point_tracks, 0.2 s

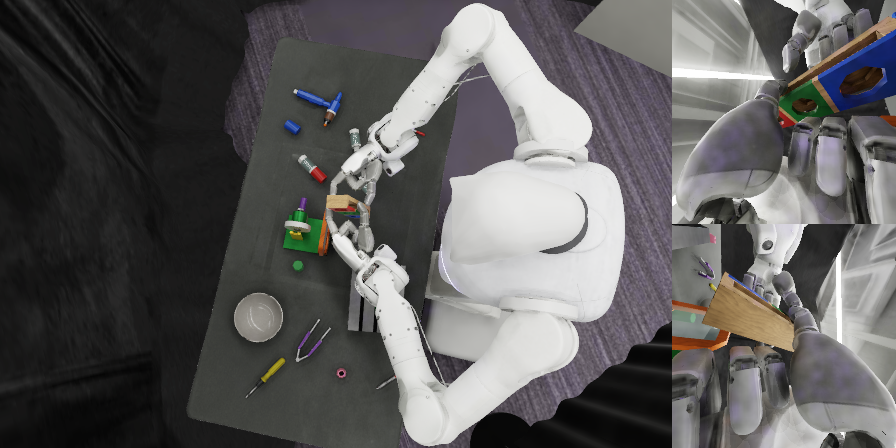R 46 -56 1226, -5 99 -14, 93 0 -36, 69, tips -60 -50 201, -59 -132 199, -28 -72 101, -7 -73 95, 13 -82 86. L 34 -44 1202, 8 -99 12, -92 -3 38, 49, tips -52 62 198, -51 123 198, -26 75 101, -7 77 96, 12 80 85. Camera 1402, 0 -21 -98
0: (356.3, 156.4, 1.243)
1: (337.9, 202.3, 1.243)
2: (371.0, 201.6, 1.210)
3: (-0.060, -0.050, 0.201)
4: (-0.059, -0.132, 0.199)
5: (-0.028, -0.072, 0.101)
6: (-0.007, -0.073, 0.095)
7: (0.013, -0.082, 0.086)
10: (346.0, 254.4, 1.188)
11: (337.0, 206.4, 1.215)
12: (362.6, 206.8, 1.189)
13: (-0.052, 0.062, 0.198)
14: (-0.051, 0.123, 0.198)
15: (-0.026, 0.075, 0.101)
16: (-0.007, 0.077, 0.096)
17: (0.012, 0.080, 0.085)

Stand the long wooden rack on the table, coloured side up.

0: (356.3, 143.3, 1.235)
1: (337.1, 189.6, 1.235)
2: (371.6, 188.5, 1.202)
4: (-0.058, -0.132, 0.199)
10: (345.9, 254.5, 1.188)
11: (345.8, 206.6, 1.206)
12: (353.3, 206.7, 1.198)
